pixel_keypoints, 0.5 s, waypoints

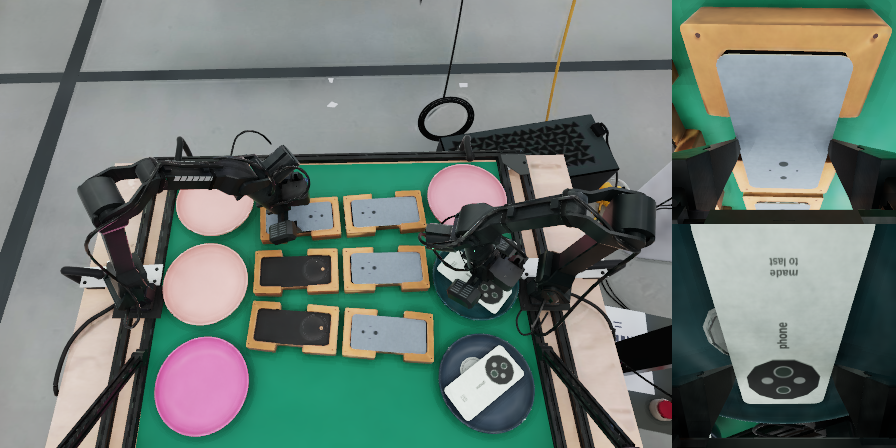R 343 145 993, 33 64 70, 67 -68 30, 79. L -97 -19 1064, 44 36 82, -8 -89 44, 73. Camera 989, -2 -42 -91

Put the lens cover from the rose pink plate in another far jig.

R642548500640607506654580494 L434459500460462501462516499
